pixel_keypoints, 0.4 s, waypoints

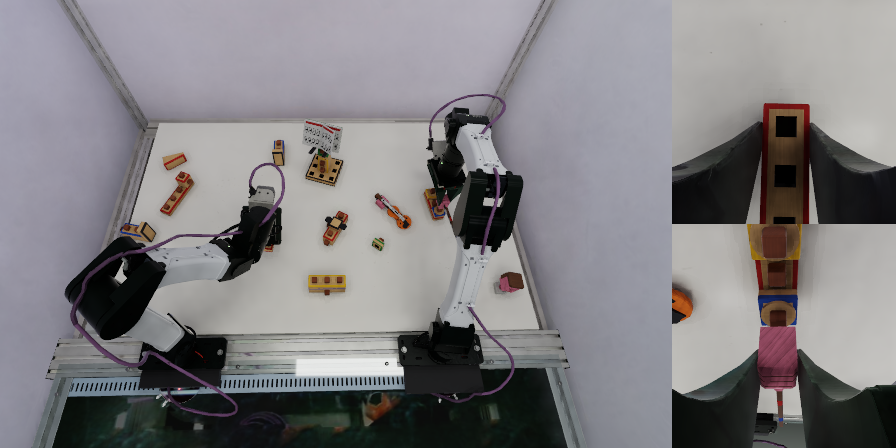R 299 -70 1014, -2 47 88, 98 -14 10, 24. L -176 0 989, 8 -51 86, 99 11 -3, 31. Camera 928, 2 -48 -88

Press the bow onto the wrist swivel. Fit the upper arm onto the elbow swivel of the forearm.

R619429508602468508609467506 L424538501439500501433500500
